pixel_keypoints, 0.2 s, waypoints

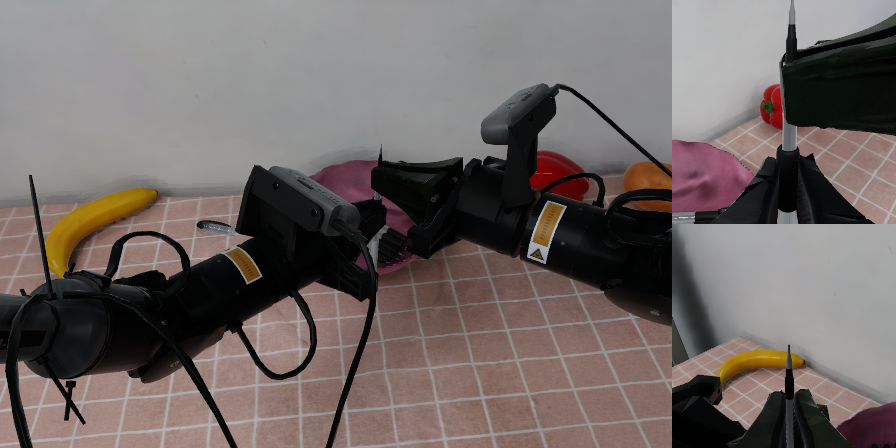R 48 -41 505, -80 -32 50, 59 -47 66, 4. L 32 -8 531, 76 -37 54, 66 44 -61, 9. Camera 557, -7 -70 -71

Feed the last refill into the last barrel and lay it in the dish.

R679506507545445505557432500 L429567501542498505526481500
